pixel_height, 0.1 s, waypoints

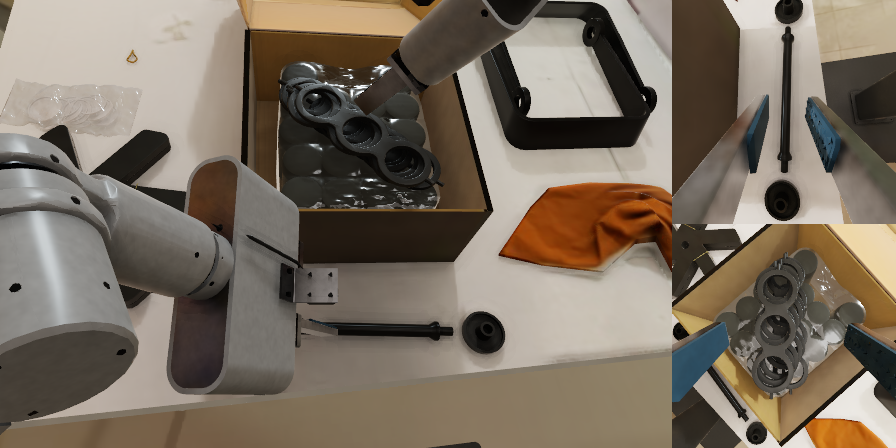R 104 357 384, -35 90 26, 60 0 80, 94. L 43 470 173, 52 84 15, 1 17 -98, 29. Camera 580, 10 86 50, 99 -12 0

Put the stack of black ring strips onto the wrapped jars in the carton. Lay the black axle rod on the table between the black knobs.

R404063235499501501501 L320306121501500499501
